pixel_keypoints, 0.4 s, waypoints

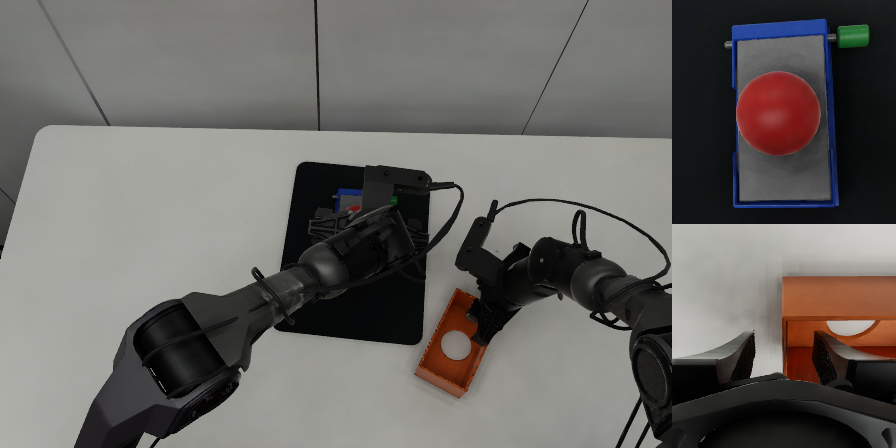R 220 120 948, -23 31 92, -48 79 -39, 45. L 41 10 912, -6 -3 100, 99 12 6, 99. Camera 952, 0 -44 -90

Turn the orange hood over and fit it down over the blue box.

R680590502648592501634642503 L540516494571518496488503494
